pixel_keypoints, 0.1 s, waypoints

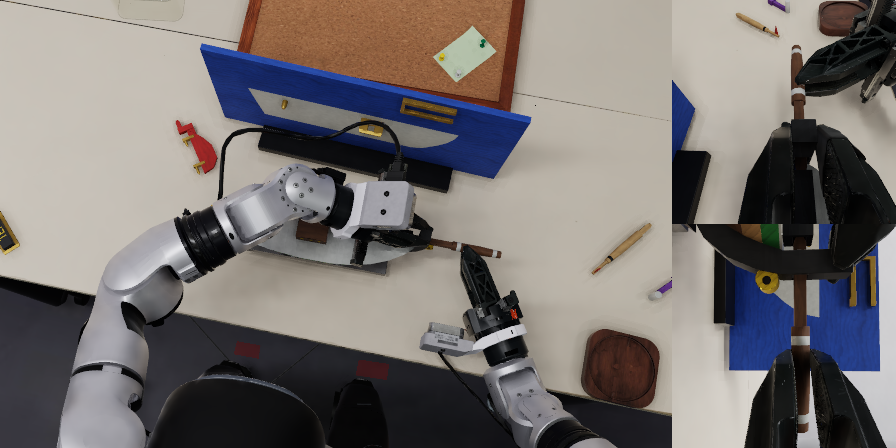R 160 40 866, -32 -91 28, 0 -29 -96, 10. L 102 13 848, 86 28 42, -19 95 -24, 12. Camera 940, 0 -26 -96

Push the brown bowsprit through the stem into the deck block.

R662687501624550495626544506 L499473500584528502586504498
